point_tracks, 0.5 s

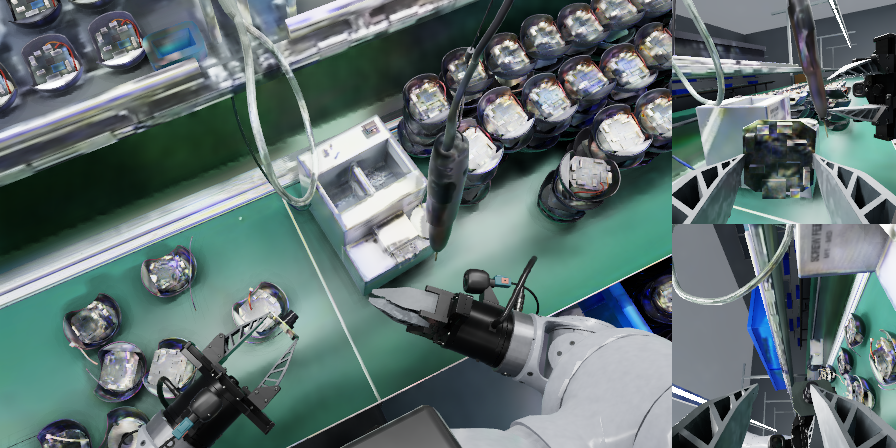R 53 90 649, -95 -30 8, -5 40 92, 34. L -71 134 667, 65 -71 27, 75 64 -15, 45. Camera 802, 0 -35 -94
0: (476.7, 329.2, 0.640)
1: (382.8, 292.1, 0.624)
2: (377.3, 304.2, 0.673)
10: (209.4, 409.8, 0.635)
11: (298.2, 350.0, 0.662)
12: (259.4, 314.8, 0.672)

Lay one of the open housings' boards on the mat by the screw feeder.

0: (412.4, 316.7, 0.673)
1: (315.8, 314.7, 0.648)
2: (317.3, 322.4, 0.698)
10: (209.2, 409.6, 0.635)
11: (295.1, 347.2, 0.663)
12: (262.3, 317.4, 0.671)
